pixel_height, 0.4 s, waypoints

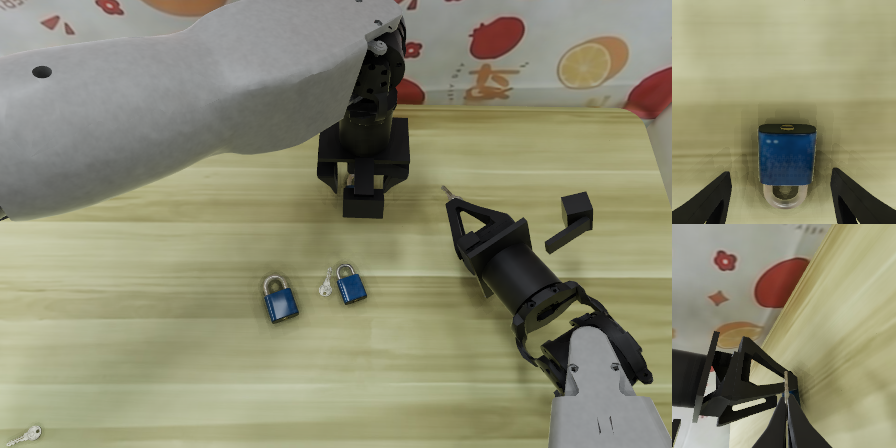R 137 491 261, -40 27 88, 39 92 -11, 1. L 27 535 320, -2 100 -10, -100 -1 4, 60. Camera 561, -1 90 44, 100 1 0

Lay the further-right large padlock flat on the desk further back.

R457208070500500500499 L358190015500500501488
